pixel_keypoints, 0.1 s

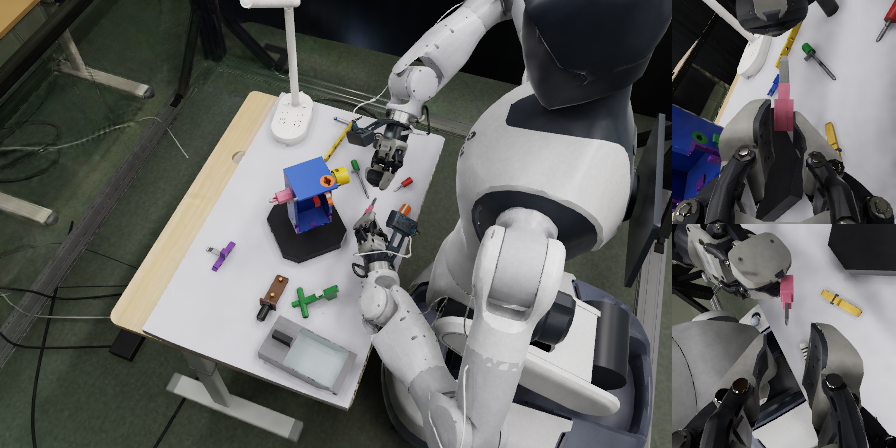R 101 -90 1369, -31 95 11, -49 -26 83, 26. L 76 -14 1366, -10 -78 62, 75 35 56, 13. Camera 1244, 0 -54 -84

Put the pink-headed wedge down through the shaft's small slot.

R558373501547449503538444499 L540554500535494497529488503
